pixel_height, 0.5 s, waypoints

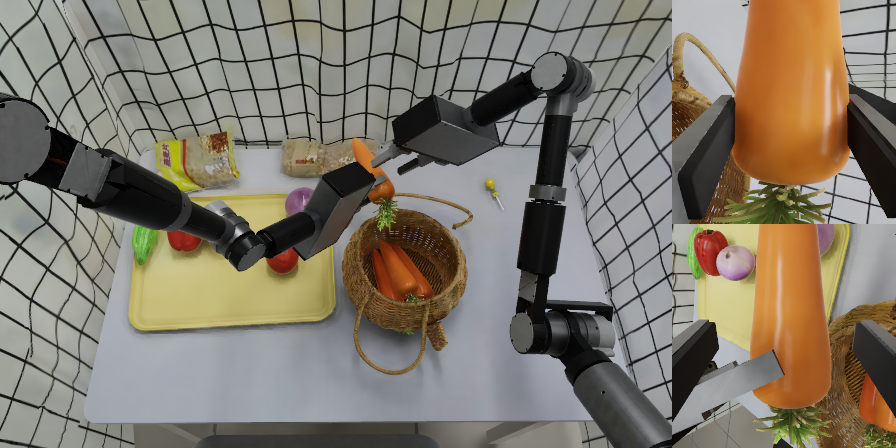R 94 698 509, -63 77 6, 76 61 20, 56. L 65 729 479, 62 45 64, 40 -88 24, 39. Camera 981, 0 87 49, 100 0 0

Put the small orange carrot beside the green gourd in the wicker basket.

R383170265501498501501 L374190251500500500483
